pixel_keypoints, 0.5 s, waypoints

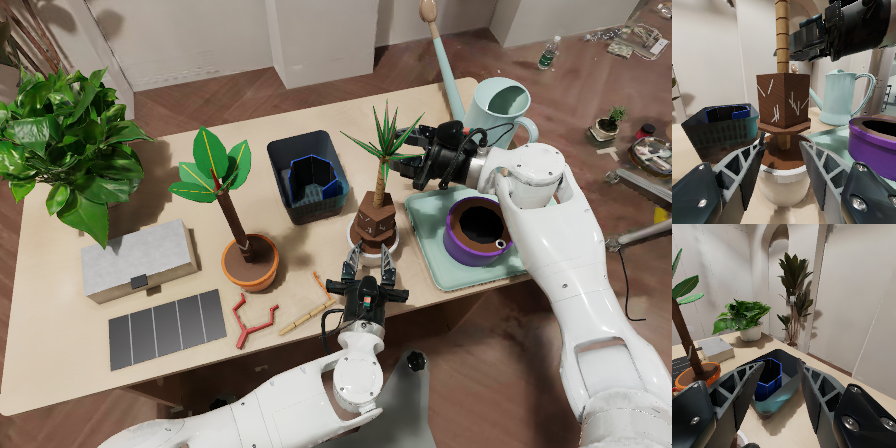R 96 -142 761, -88 -29 38, 45 -77 45, 39. L 67 50 798, 15 -82 56, 99 13 -8, 39. Camera 817, 0 -49 -87

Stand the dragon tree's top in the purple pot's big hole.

R650512430573494423589452427 L527625500551542500517535500
